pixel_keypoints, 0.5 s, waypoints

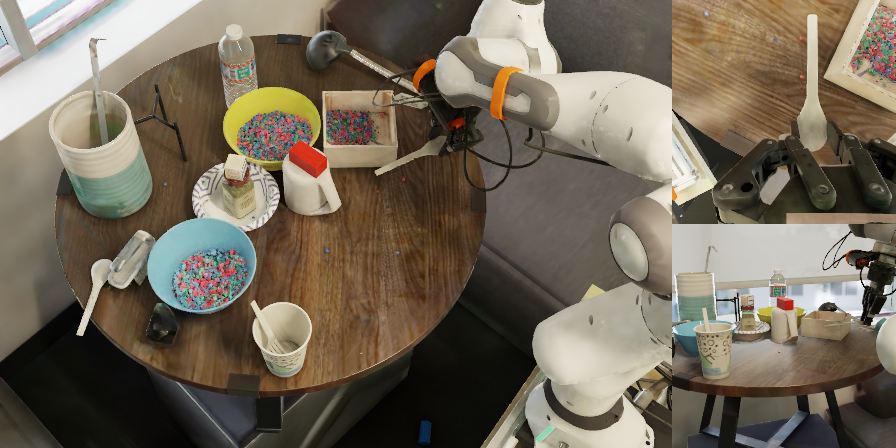R 183 -143 1531, -24 56 79, -44 -79 43, 36. Camera 1284, 1 -54 -84

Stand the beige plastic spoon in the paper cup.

R575379356567422388558410374
